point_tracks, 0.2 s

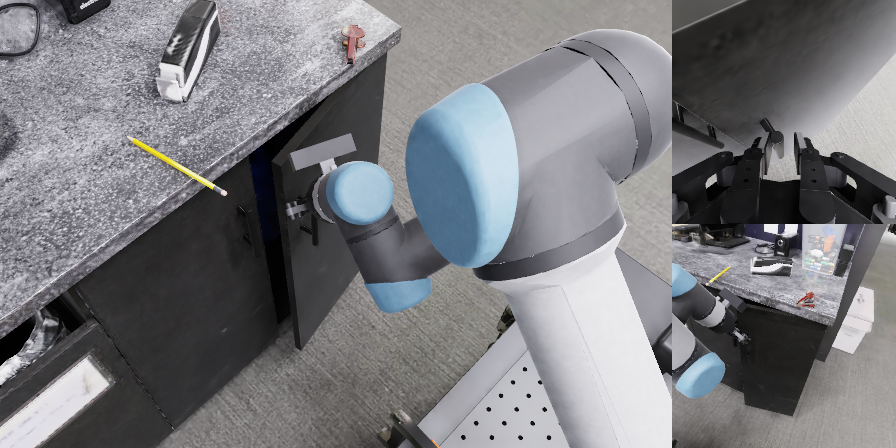R -28 -37 1123, -21 1 98, 92 -33 20, 22. Camera 798, 0 -53 -85
0: (333.7, 197.5, 1.006)
1: (306.3, 204.8, 1.119)
2: (330.5, 196.5, 1.127)

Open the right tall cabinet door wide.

0: (345.4, 196.0, 1.001)
1: (315.1, 205.7, 1.113)
2: (339.2, 196.2, 1.123)
